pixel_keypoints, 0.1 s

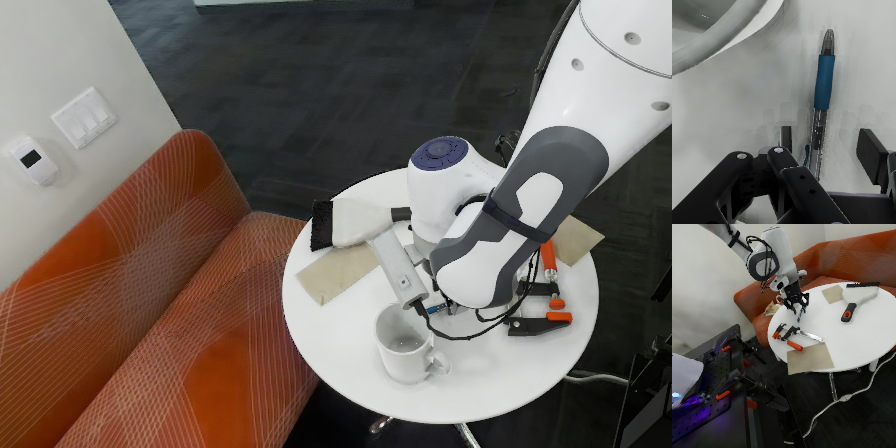R 199 135 765, 21 65 73, -29 -67 68, 52. Camera 707, -20 -66 -72

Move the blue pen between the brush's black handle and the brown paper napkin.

R607559506618643502599593507
